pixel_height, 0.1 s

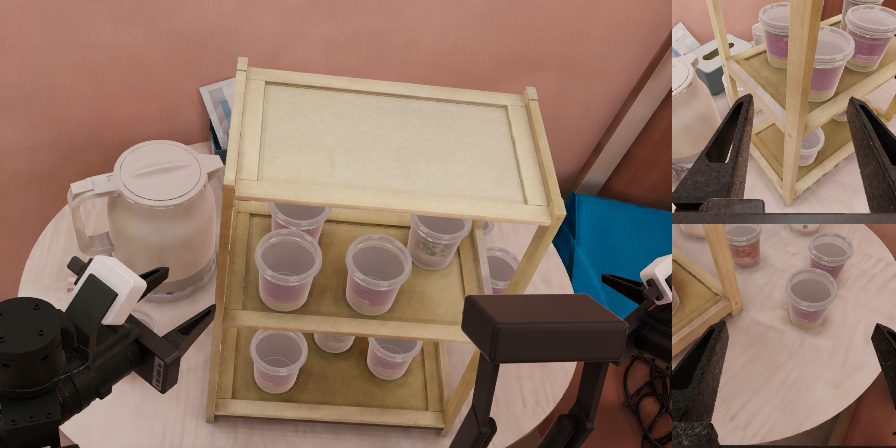R 421 794 609, -61 34 72, 75 -2 66, 89. L -58 651 463, 60 15 79, 80 1 -61, 59. Camera 954, 10 75 66, 99 -13 0

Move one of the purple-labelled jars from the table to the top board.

R582293141501490501499 L189284314500509499499
